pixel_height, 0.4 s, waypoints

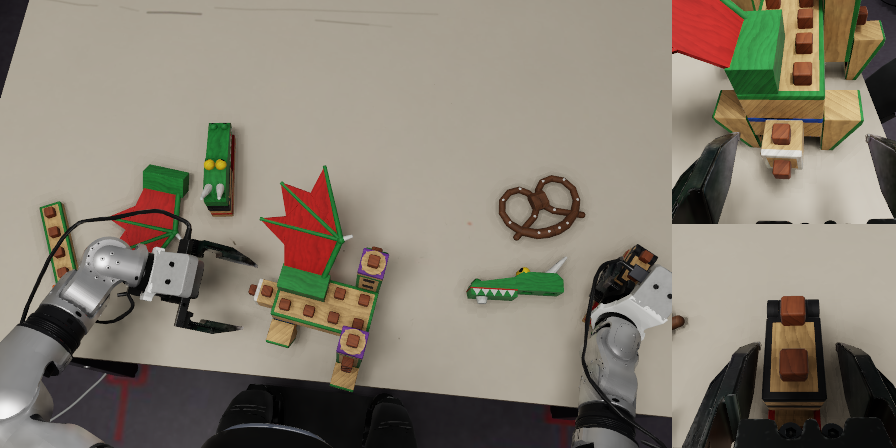R 417 881 206, 52 49 70, 80 3 -60, 46. L -121 818 163, 88 46 -13, -20 10 -98, 77. Camera 919, 0 95 30, 100 0 0

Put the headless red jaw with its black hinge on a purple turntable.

R633273036499500500454 L242295101500500500501
